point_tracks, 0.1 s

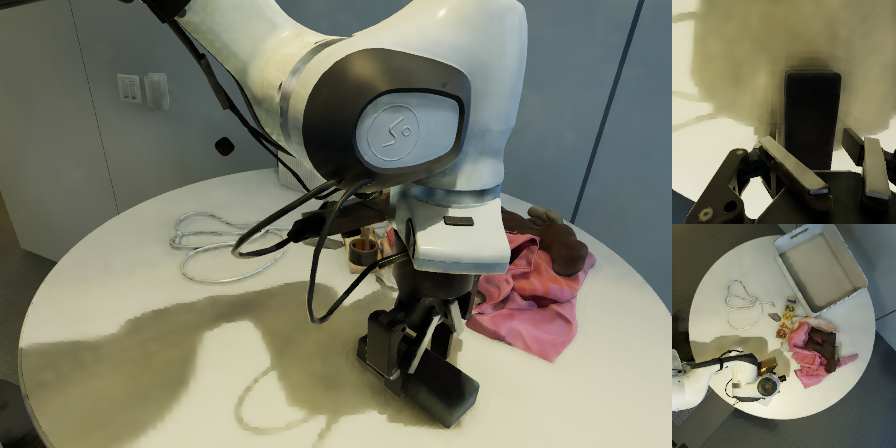R 87 153 435, -2 90 44, 75 -28 60, 72. Camera 343, 3 -90 -44
0: (432.1, 272.4, 0.382)
1: (388.9, 391.0, 0.408)
2: (443.8, 348.2, 0.463)

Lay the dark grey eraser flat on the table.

0: (430.8, 272.2, 0.382)
1: (386.8, 390.4, 0.408)
2: (441.8, 348.1, 0.463)
